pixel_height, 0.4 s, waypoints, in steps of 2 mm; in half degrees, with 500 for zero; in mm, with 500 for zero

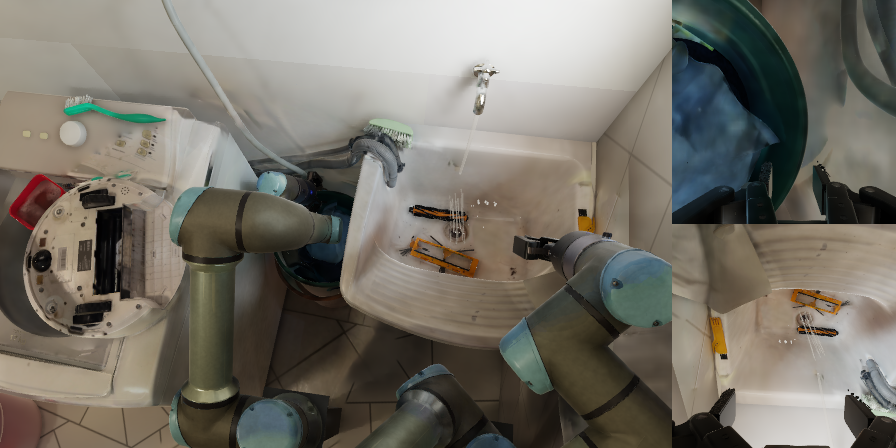R 278 781 253, 6 88 46, -99 -1 13, 88. L -196 1374 632, 33 89 30, 11 -36 93, 37. Camera 1929, -10 93 36, 99 11 0

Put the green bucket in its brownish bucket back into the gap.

R554243574500500500501 L313201313500500500499
